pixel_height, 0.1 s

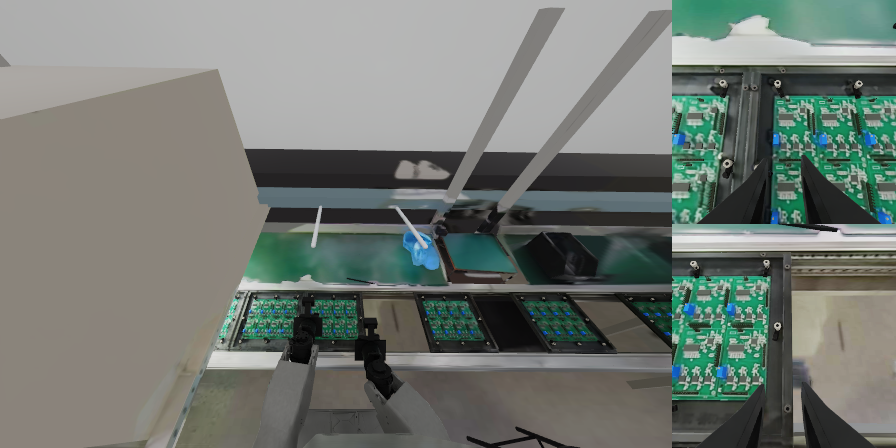R 121 788 215, -1 70 71, 100 1 0, 27. L -89 788 283, 1 71 70, 100 0 0, 26. Base. Camera 827, 1 70 72, 100 -1 0

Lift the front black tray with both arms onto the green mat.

R366335039500500500501 L311315039500500500499 B500500500
